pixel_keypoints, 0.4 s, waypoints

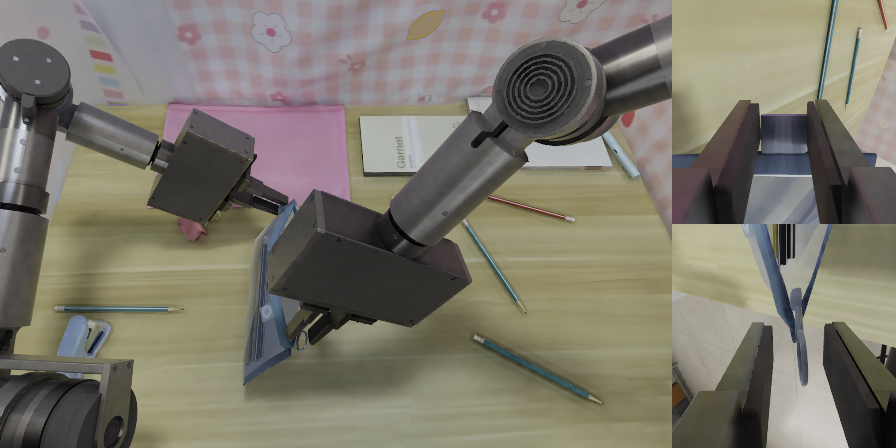R -31 109 412, -52 63 58, 85 30 44, 18. L -89 -31 591, 80 33 50, 59 -54 -60, 17. Camera 586, 2 -49 -87

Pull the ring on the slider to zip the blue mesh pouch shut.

R537560499461657509479663490 L361421500443463509437474492
